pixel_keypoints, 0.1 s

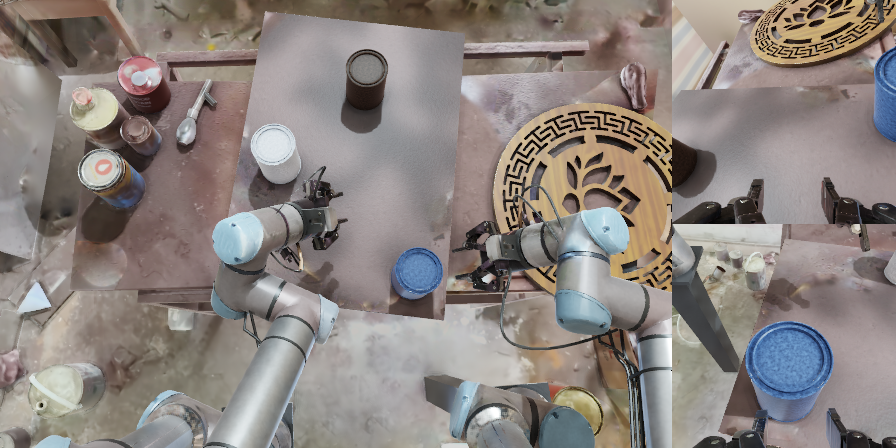R 260 82 985, -54 24 81, -7 -97 24, 50. L 5 -33 997, 54 -20 82, 16 98 13, 50. Camera 1171, 4 -24 -97

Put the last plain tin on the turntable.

R671543500626584500622534500 L503542489538573477534519499
